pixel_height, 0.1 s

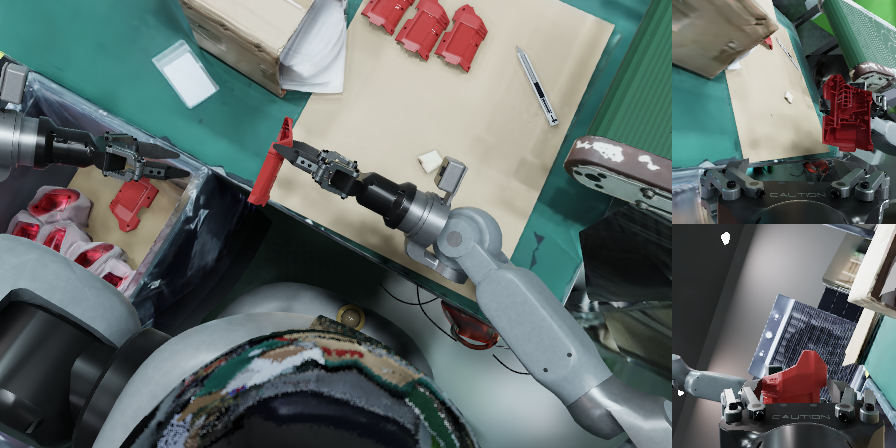R -73 786 240, -89 -19 42, 0 91 41, 71. L -220 841 228, 90 44 -4, 37 -79 -50, 94. Camera 993, 0 99 17, 100 0 0

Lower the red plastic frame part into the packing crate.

R282145207500500500460 L201163168496504485504
